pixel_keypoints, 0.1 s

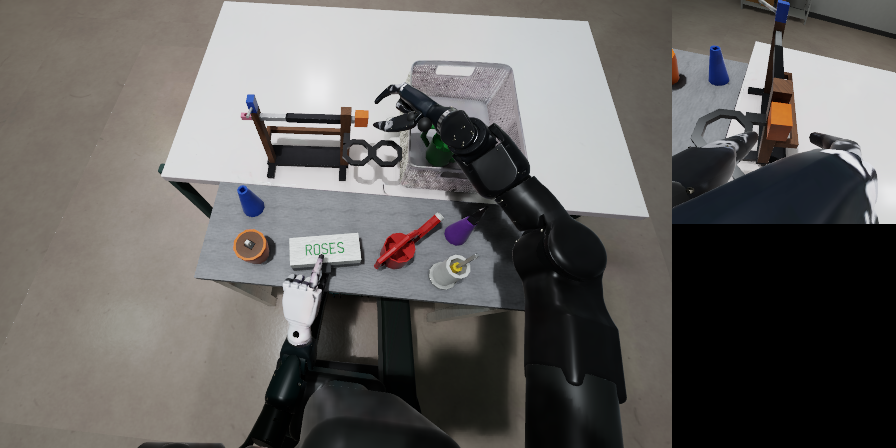R 91 -244 641, -85 2 53, 7 -99 15, 46, tips -15 74 175, -17 140 183, -23 96 122, -42 99 120, -60 102 115. L -28 92 663, 40 -78 47, -17 -57 -80, 60, tips -4 85 171, -7 159 180, 4 105 117, 24 109 118, 42 111 116. Camera 717, -1 -36 -93

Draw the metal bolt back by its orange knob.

R594317505538355505540318503t500500500 L464633500484549504491571496
